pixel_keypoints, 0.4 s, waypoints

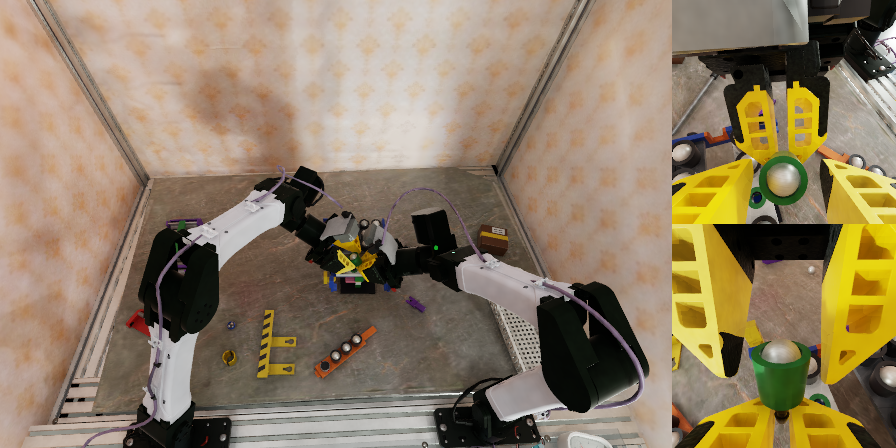R 58 95 796, -86 15 49, 25 -71 66, 7. L 36 73 778, 81 55 22, -32 72 -62, 41. Camera 833, 2 -62 -78

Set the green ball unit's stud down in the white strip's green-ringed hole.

R578555500525569503527558497 L471505501515556517517544485
